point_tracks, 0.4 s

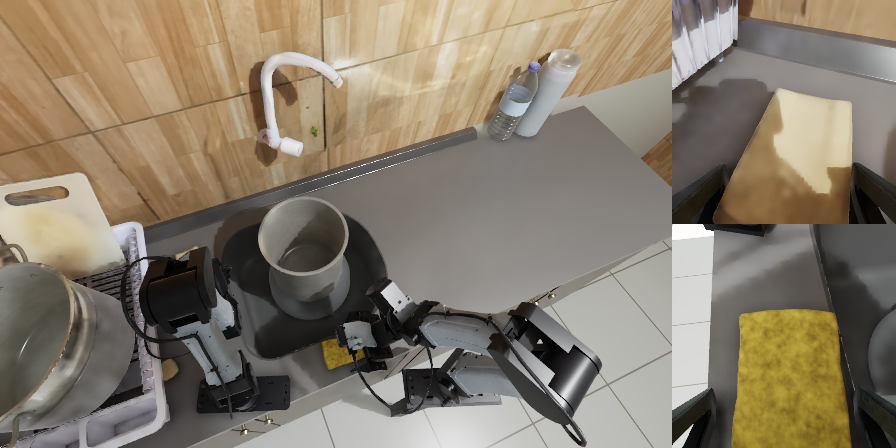R 33 295 853, -68 53 51, -28 -82 49, 89. L -368 128 944, -64 -32 70, 71 -61 36, 79. Camera 901, 1 -51 -86
0: (388.5, 330.0, 0.792)
1: (357.3, 373.8, 0.826)
2: (343.4, 327.3, 0.880)
10: (212.8, 294.4, 0.860)
11: (210.1, 260.9, 0.962)
12: (177.9, 285.9, 0.926)

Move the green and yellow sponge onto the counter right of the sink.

0: (388.6, 330.1, 0.792)
1: (354.6, 364.4, 0.836)
2: (346.0, 336.0, 0.869)
10: (211.1, 294.7, 0.862)
11: (202.6, 267.0, 0.957)
12: (185.5, 279.5, 0.939)
